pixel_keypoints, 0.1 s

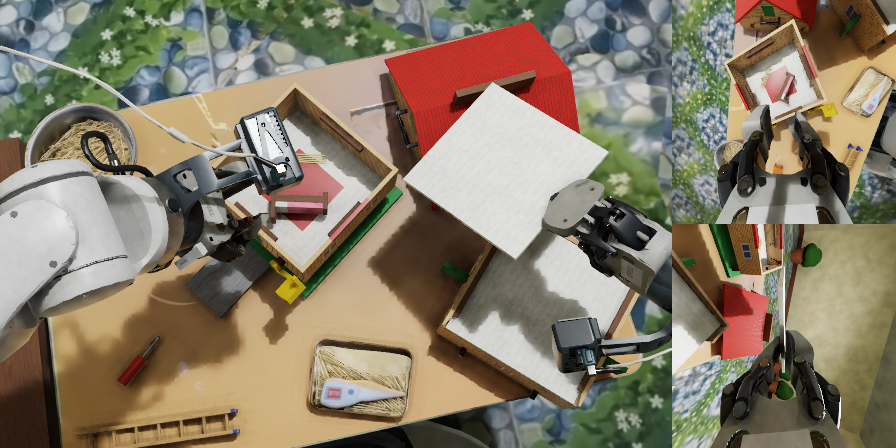R 208 -19 783, -71 -54 45, -23 -43 -88, 5. L -82 -20 821, 49 -13 86, 41 91 -10, 29. Camera 949, 0 -25 -97

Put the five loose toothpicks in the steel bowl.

R834578500721476497721462503 L329465510418500509410421505
